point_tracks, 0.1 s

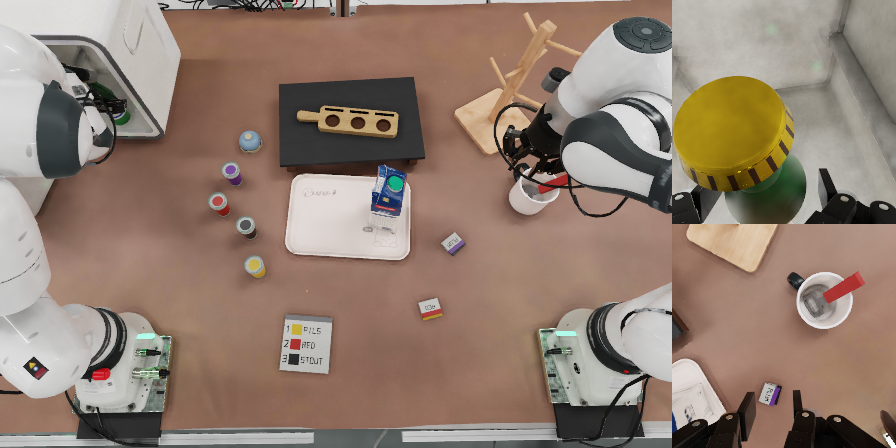R 370 -111 863, 1 35 94, 87 45 -18, 36. L -588 -320 1132, 14 -35 93, 98 18 -8, 80. Camera 1037, -2 -35 -94
0: (549.7, 135.0, 0.750)
1: (509.5, 161.9, 0.868)
2: (536.2, 173.9, 0.858)
10: (78.2, 105.3, 1.021)
11: (128.0, 103.8, 1.128)
12: (91.6, 97.7, 1.136)

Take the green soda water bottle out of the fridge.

10: (77.6, 105.7, 1.018)
11: (127.6, 104.1, 1.125)
12: (91.3, 98.0, 1.133)
